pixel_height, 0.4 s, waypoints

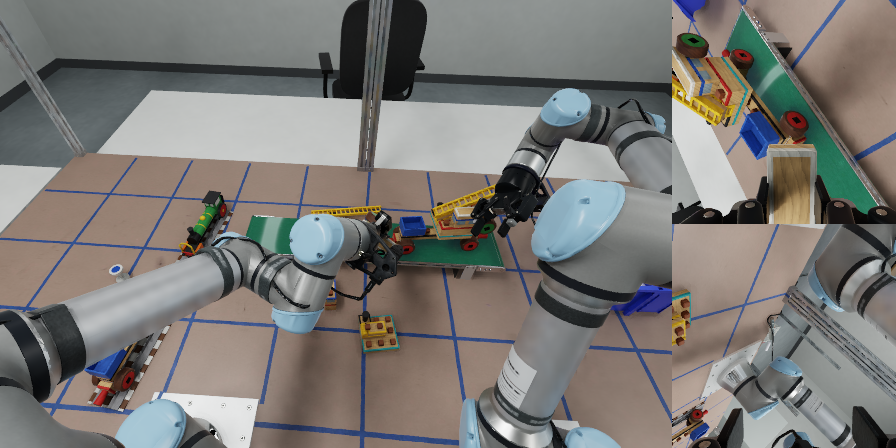R 344 581 504, -56 34 -75, 39 -69 -61, 72. L 109 609 502, 45 70 56, -54 71 -46, 31. Camera 897, 1 74 67, 100 -1 0

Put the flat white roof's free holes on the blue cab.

R488233316500500500499 L361226328483454480469
